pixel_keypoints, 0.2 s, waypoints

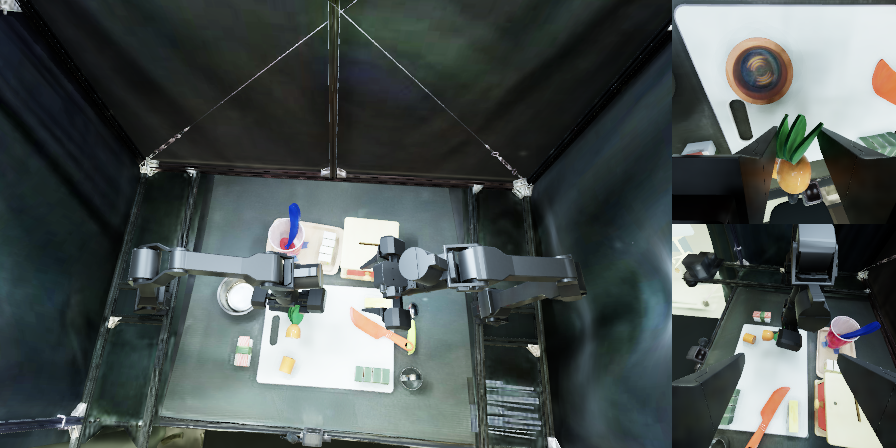R 64 136 914, -77 24 59, -2 -93 36, 86. L -106 228 1138, 16 59 79, 98 2 -21, 31. Camera 1235, 1 -37 -93

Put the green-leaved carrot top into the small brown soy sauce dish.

R580582500531636499529558501 L442594494461623498455621494
